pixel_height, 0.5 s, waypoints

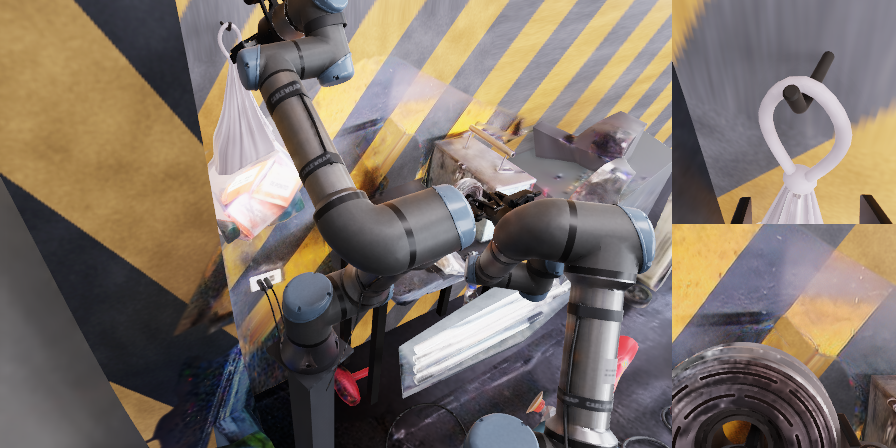R 387 811 1096, -50 0 87, 87 1 50, 44. L -215 427 1121, -66 57 50, 60 0 80, 65. Camera 1041, 0 64 76, 100 0 0

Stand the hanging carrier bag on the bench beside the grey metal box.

R474193230500500500460 L234062587499500500450
